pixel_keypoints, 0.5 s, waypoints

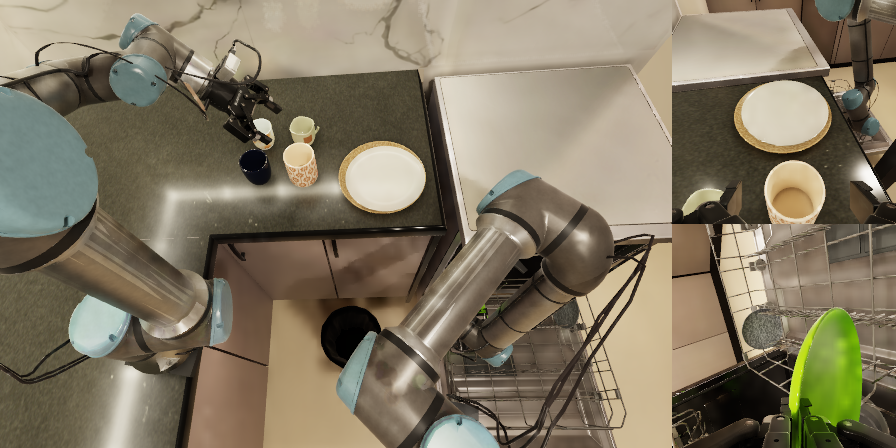R 483 290 1160, 83 -6 56, -54 20 82, 8. L -140 -224 813, 74 40 54, -17 89 -42, 87. Camera 1662, -7 -44 -89

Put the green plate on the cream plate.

R669635390701617377696617373 L393309500434385498445327502
